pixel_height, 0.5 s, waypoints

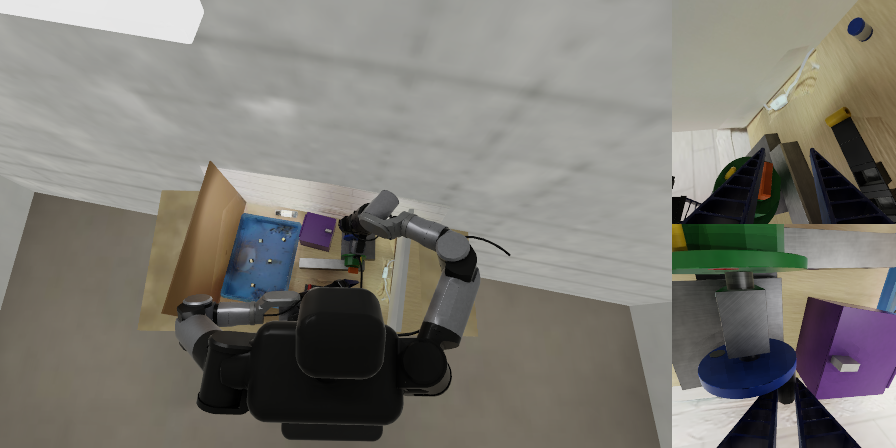R 52 1258 366, -27 96 1, -96 -27 4, 17. L 75 1271 164, 76 58 30, -39 77 -50, 45. Camera 1362, 1 95 30, 100 -1 0

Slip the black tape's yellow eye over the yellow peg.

R347231104500500500483 L351289081452485509501
